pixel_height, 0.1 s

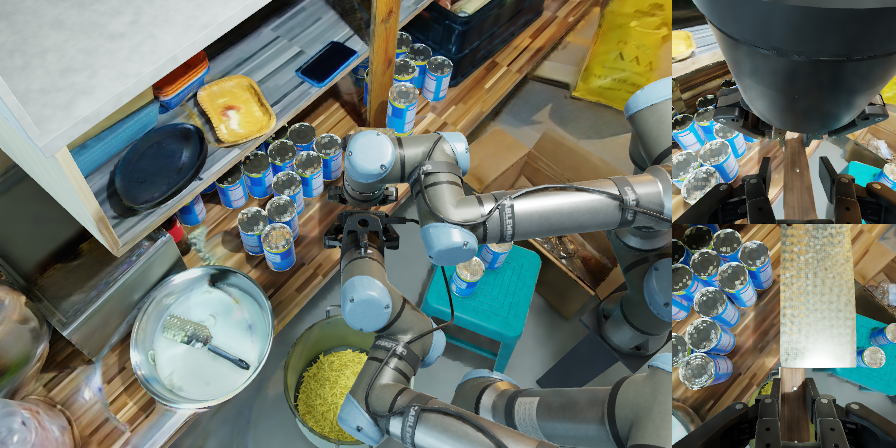R 49 980 634, 2 94 34, 100 -1 -3, 26. L 46 963 580, 3 55 84, 100 -1 -3, 50. Camera 1263, 0 86 51, 100 0 0

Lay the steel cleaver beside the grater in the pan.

R362203283500500500474 L361221295500500500499
